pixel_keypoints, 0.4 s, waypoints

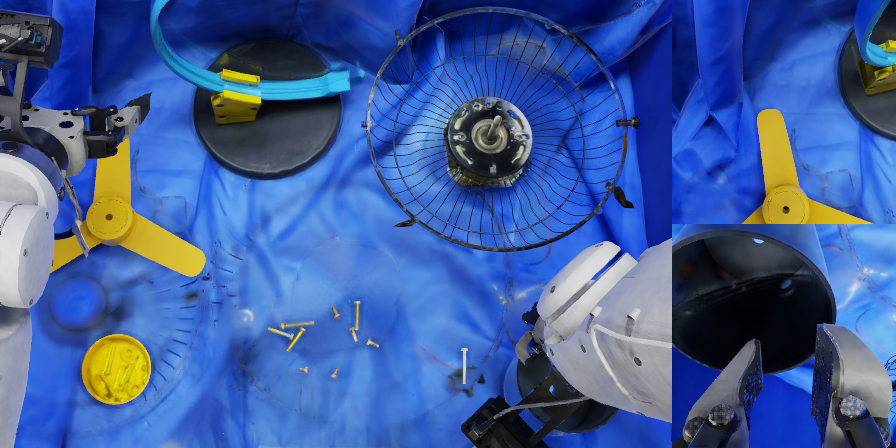R 208 125 875, 4 24 97, -69 -70 20, 25. L -245 -126 882, 9 -60 80, 99 12 -3, 120. Camera 1022, 0 -27 -96

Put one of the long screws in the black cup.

R717650550710703543669657542
